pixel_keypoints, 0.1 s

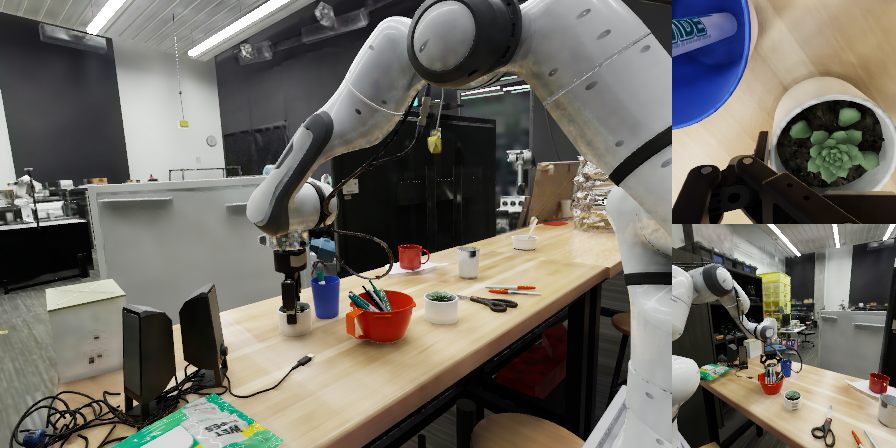R -98 219 800, 5 99 13, 1 13 -99, 87. Camera 351, -5 -99 -13

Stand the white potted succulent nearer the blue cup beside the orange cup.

R455563500460630475457646525
